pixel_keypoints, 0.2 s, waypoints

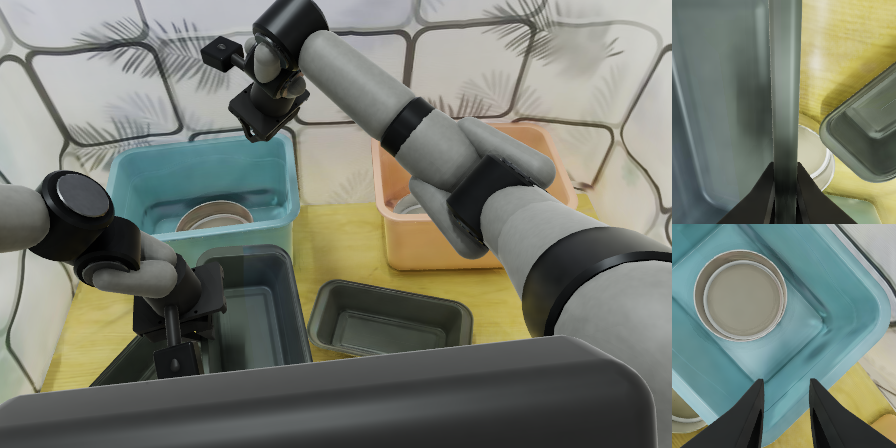R -119 -140 777, -35 33 88, 57 -67 48, 24. L -163 136 649, 16 62 77, -96 27 -1, 9. Camera 790, -3 -65 -76

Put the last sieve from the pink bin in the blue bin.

R441305500410393491430364498 L332587500363666500379659500
